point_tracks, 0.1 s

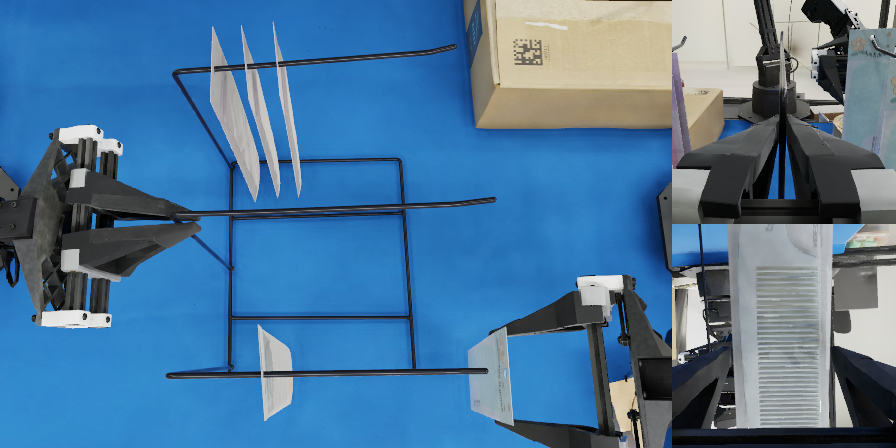R 137 123 464, -91 12 41, 1 96 -26, 60. L -117 -1 432, 99 -6 -16, 3 97 -23, 2. Camera 680, 0 -23 -97
0: (679.4, 376.0, 0.415)
1: (503.1, 326.6, 0.474)
2: (511.5, 430.7, 0.453)
10: (32.9, 232.1, 0.451)
11: (178.2, 236.4, 0.429)
12: (179.2, 208.1, 0.434)

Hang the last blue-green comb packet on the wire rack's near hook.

0: (671.3, 375.8, 0.420)
1: (498.8, 332.8, 0.478)
2: (504.9, 419.1, 0.462)
10: (32.5, 232.1, 0.450)
11: (177.9, 235.1, 0.429)
12: (178.9, 208.9, 0.434)
